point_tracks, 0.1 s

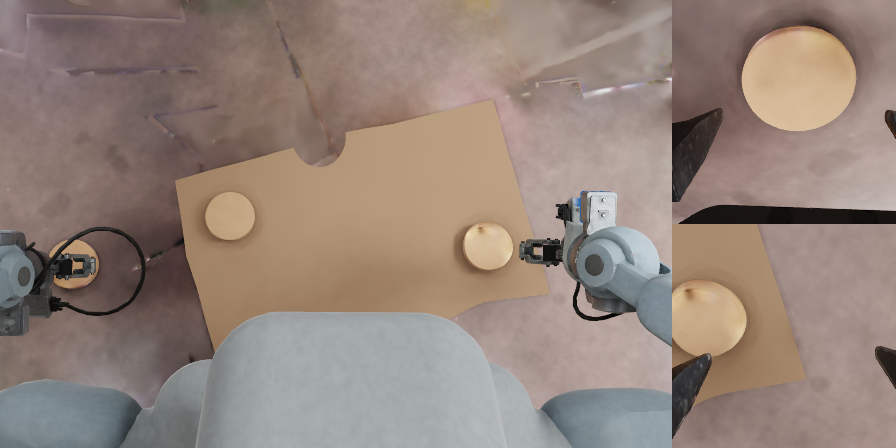R 352 40 1336, 1 -3 100, 100 2 -1, 100. L -456 63 1402, 0 -2 100, -100 -2 0, 100. Camera 1438, 0 -19 -98
0: (577.4, 253.7, 1.216)
1: (518.7, 248.2, 1.336)
2: (594.0, 249.9, 1.335)
10: (38.2, 266.9, 1.282)
11: (28.1, 261.0, 1.402)
12: (99.8, 262.5, 1.402)

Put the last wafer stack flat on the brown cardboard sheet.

0: (575.9, 253.7, 1.215)
1: (516.5, 248.2, 1.336)
2: (592.6, 249.8, 1.335)
10: (39.3, 266.9, 1.283)
11: (29.0, 260.9, 1.403)
12: (101.2, 262.5, 1.403)
